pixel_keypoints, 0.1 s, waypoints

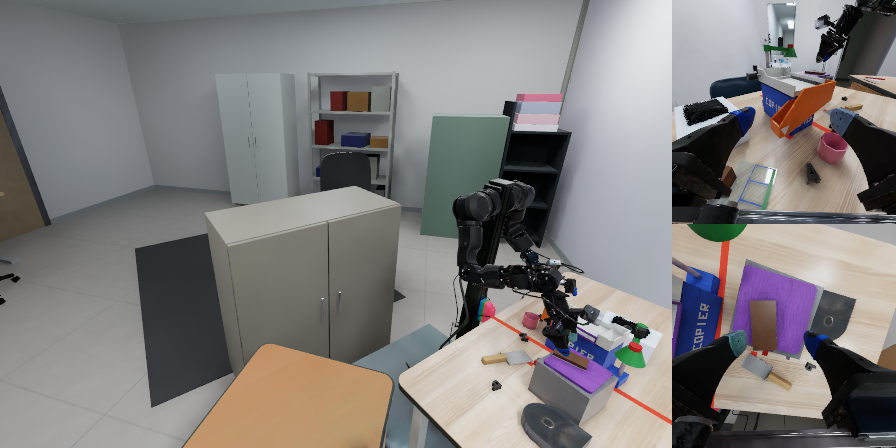R 657 346 894, 30 95 1, -72 24 -65, 70. L 857 262 1211, -18 26 -95, -98 -8 17, 95. Camera 843, 0 -92 -39

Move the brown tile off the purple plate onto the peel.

R723625501738672507729698502
